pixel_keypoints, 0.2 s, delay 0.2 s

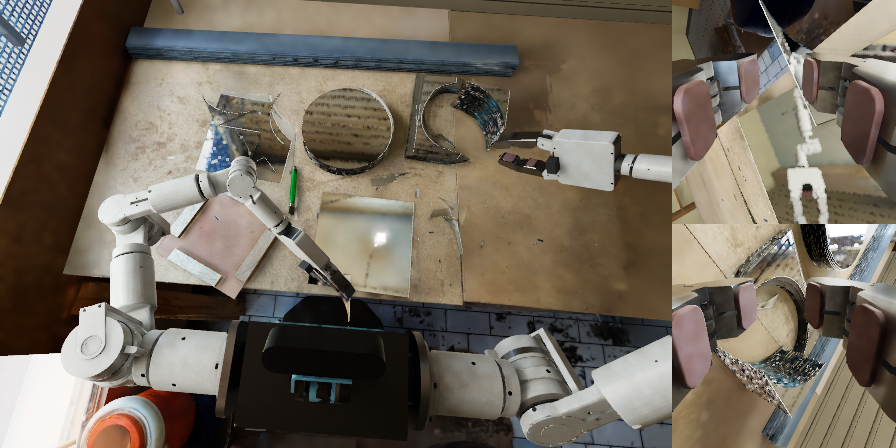R 486 -215 1009, -60 -27 76, -46 -65 -60, 51. L 25 199 1043, 57 66 49, -50 -20 85, 50. Camera 1088, 1 -31 -95

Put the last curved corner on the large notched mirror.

R707398500666403497662379503 L484559503497592504508610494
